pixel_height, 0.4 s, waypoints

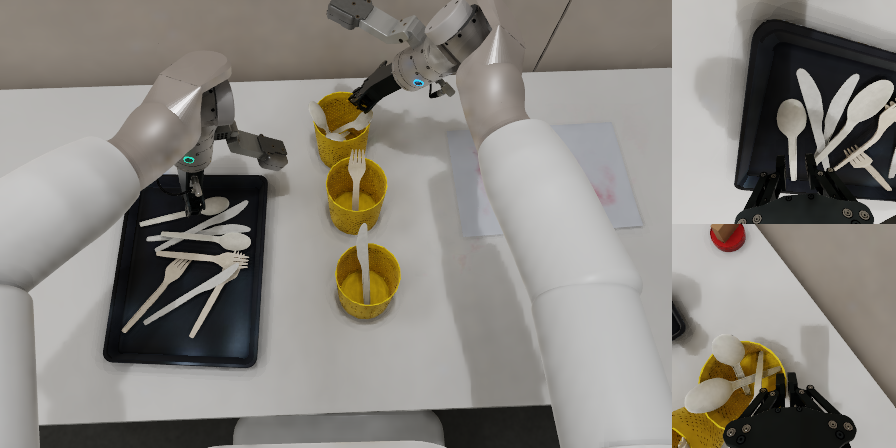R 31 747 522, -47 84 26, 50 2 86, 4. L -236 811 366, -26 96 -8, 30 0 -95, 22. Camera 852, 0 93 38, 100 0 0

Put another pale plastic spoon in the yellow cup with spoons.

R356097104500500500496 L192211013500500500501
